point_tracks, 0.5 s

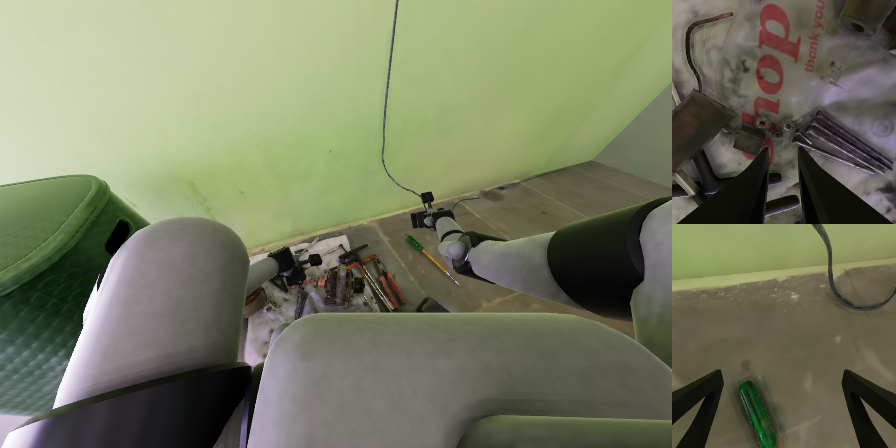R 402 -27 864, 13 -4 99, 98 -17 -14, 89. L -144 225 743, 13 66 74, 41 65 -64, 21. Base. Camera 750, 0 -70 -71
0: (433.5, 218.5, 0.745)
1: (411.3, 220.2, 0.871)
2: (436.0, 216.0, 0.857)
10: (290.3, 265.8, 0.654)
11: (301.1, 285.2, 0.730)
12: (298.2, 276.5, 0.756)
base: (0.000, 0.000, 0.000)

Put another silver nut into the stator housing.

0: (433.5, 218.5, 0.745)
1: (411.2, 220.1, 0.871)
2: (435.9, 215.9, 0.857)
10: (292.3, 268.0, 0.665)
11: (302.8, 286.8, 0.741)
12: (300.0, 278.3, 0.767)
